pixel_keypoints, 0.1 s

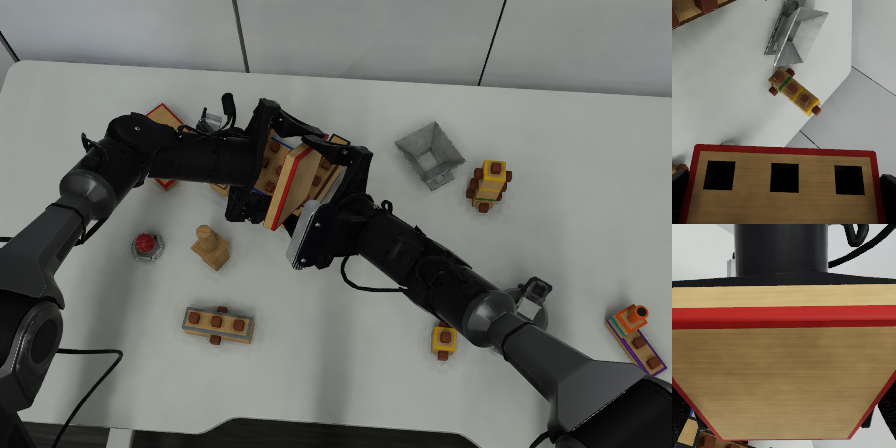R -43 -52 814, -67 -51 54, 32 -86 -40, 99. L -46 -71 853, 82 4 56, 32 -85 -41, 95. Camera 943, 0 -40 -92

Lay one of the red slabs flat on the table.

R540516494457505497487372495 L377403498472376508456453489
